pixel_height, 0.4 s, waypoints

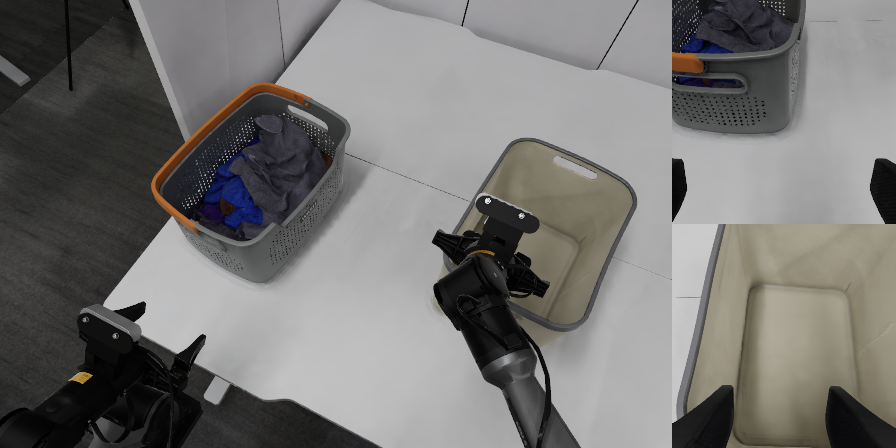R 243 658 345, 42 71 57, 84 -5 -55, 50. L -246 687 237, 39 51 77, 88 3 -47, 100. Camera 942, 0 86 52, 100 0 0

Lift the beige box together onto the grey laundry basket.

R452235242507500495501
